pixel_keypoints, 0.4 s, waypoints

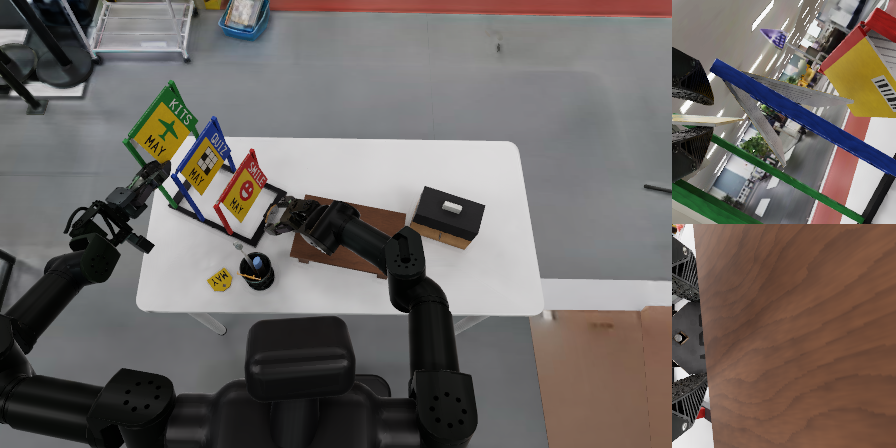R -195 -28 1374, -61 -3 79, -46 82 -33, 64. L -438 -157 1151, 49 -76 44, -79 -17 59, 20. Camera 1315, 2 -37 -93

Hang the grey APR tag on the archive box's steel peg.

R464487478448472478436501480 L279491480310438484320443481
